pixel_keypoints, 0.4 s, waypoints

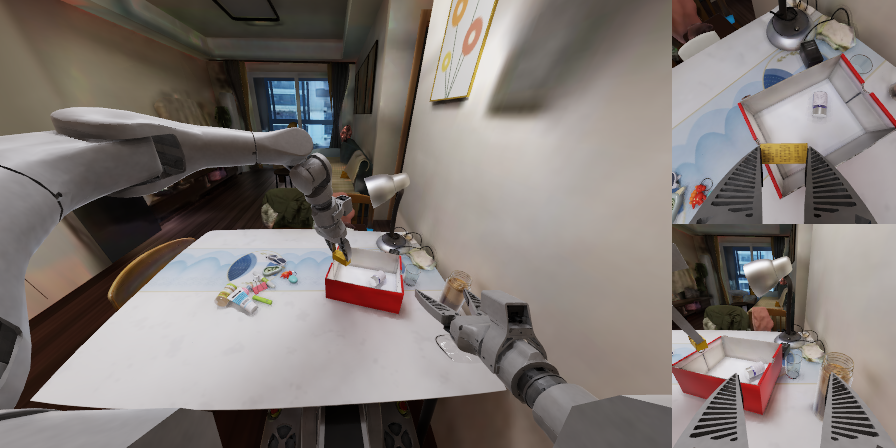R 281 185 499, 0 -16 99, 100 -1 0, 119. L 17 106 682, 22 68 70, 75 34 -57, 62. Base. Camera 614, 1 -87 -50

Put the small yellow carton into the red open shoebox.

R638650500 L511521526524558528509545517 B500500500
